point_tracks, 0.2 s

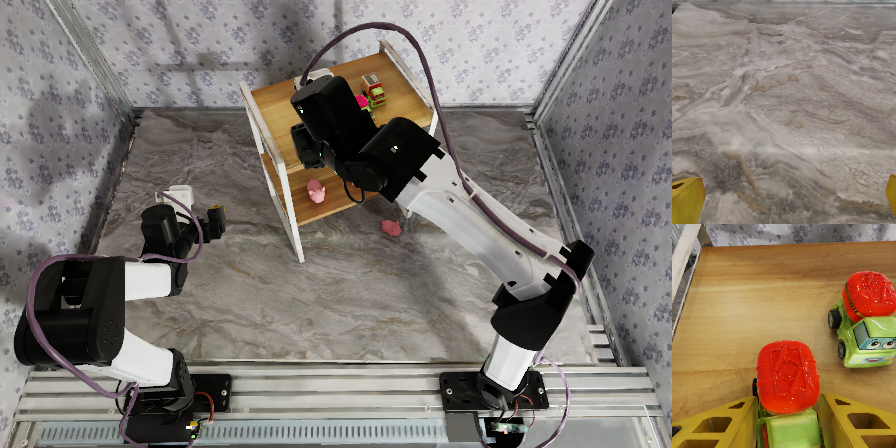R -35 -151 663, -32 -38 87, 92 -35 19, 29. L -324 -30 925, -3 -54 84, 100 -5 0, 93. Camera 852, -1 -50 -86
0: (338.5, 148.2, 0.559)
1: (300.6, 136.7, 0.659)
2: (328.5, 127.6, 0.668)
10: (178.6, 241.3, 0.824)
11: (219.0, 209.7, 0.925)
12: (169.5, 212.2, 0.925)

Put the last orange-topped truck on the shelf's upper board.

0: (338.4, 148.4, 0.559)
1: (295.5, 138.3, 0.657)
2: (333.5, 126.0, 0.669)
10: (178.6, 241.3, 0.824)
11: (219.0, 209.6, 0.925)
12: (169.5, 212.1, 0.924)
